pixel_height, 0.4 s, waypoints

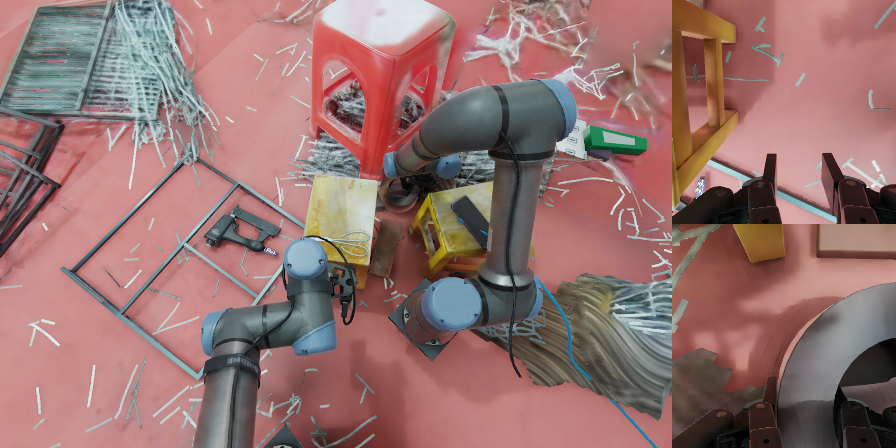R 291 1165 618, -7 96 -27, -97 0 25, 34. L -53 889 186, 1 100 0, -11 0 -99, 32. Camera 1208, 0 92 40, 100 0 0

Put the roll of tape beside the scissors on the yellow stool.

R429176190487516506466 L315295319500500500499
